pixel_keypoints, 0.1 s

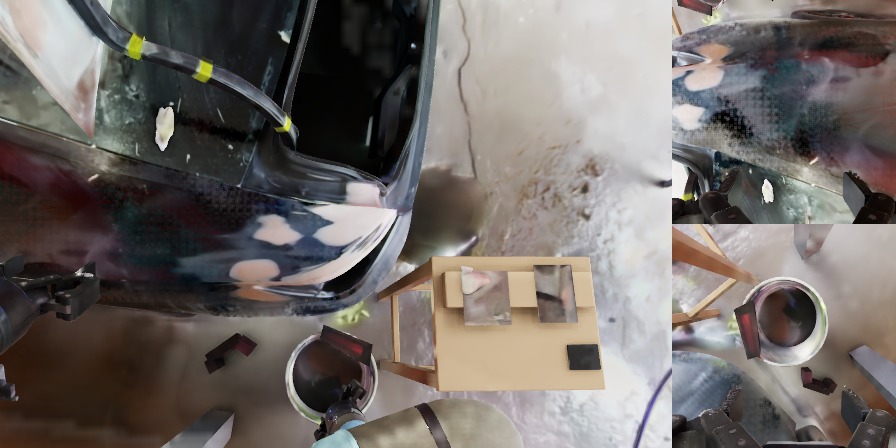R -1 409 1127, -13 11 99, -60 78 -17, 80. L -344 52 612, -2 -29 96, -99 -12 -5, 82. Camera 2003, 6 -23 -97

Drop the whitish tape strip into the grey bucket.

R513795424518742431488792433 L205572549209512533288523544
